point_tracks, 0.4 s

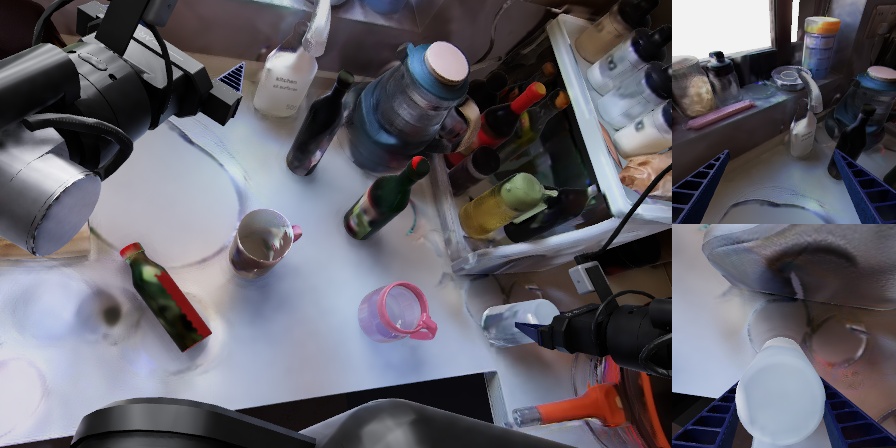R 343 166 788, -44 -2 90, 89 -16 43, 66. L -153 -205 509, 31 -63 72, 84 53 10, 103. Camera 709, 36 -35 -86
0: (600.3, 336.2, 0.680)
1: (515.9, 325.9, 0.770)
2: (550.7, 313.4, 0.807)
10: (132.0, 84.5, 0.423)
11: (246.8, 71.8, 0.515)
12: (150.6, 8.9, 0.503)

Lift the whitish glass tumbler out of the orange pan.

0: (603.5, 335.9, 0.676)
1: (526.9, 323.0, 0.774)
2: (545.0, 316.4, 0.793)
10: (136.1, 87.3, 0.424)
11: (251.0, 74.6, 0.515)
12: (155.4, 13.6, 0.506)
